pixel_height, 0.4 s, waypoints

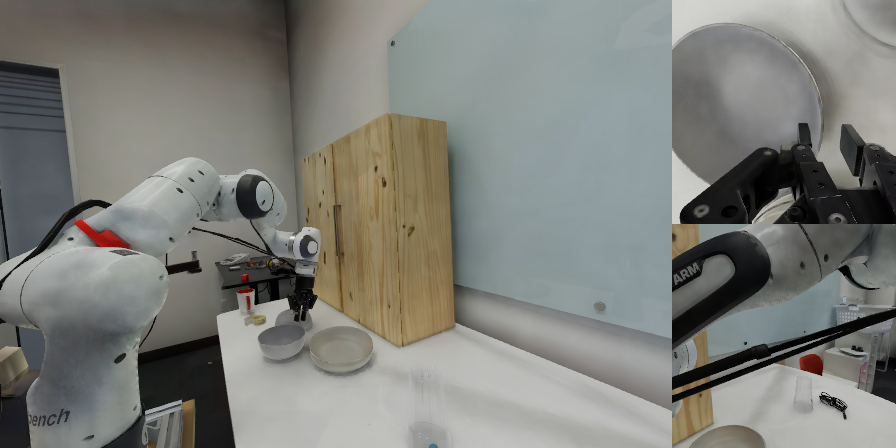R -159 401 1014, -16 97 -18, 67 24 70, 28. Camera 498, 0 5 100, 100 6 0

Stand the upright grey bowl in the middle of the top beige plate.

R299332048501499500472
